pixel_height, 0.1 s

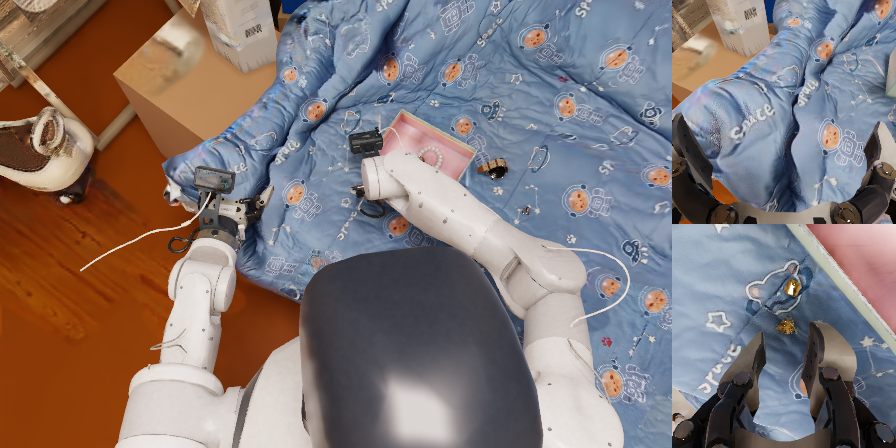R 89 1197 509, -5 96 29, 98 0 19, 30. L -185 1044 472, 17 28 94, 98 0 -17, 126. Camera 1239, 0 94 34, 100 0 0

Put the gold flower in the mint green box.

R376195030502490500501
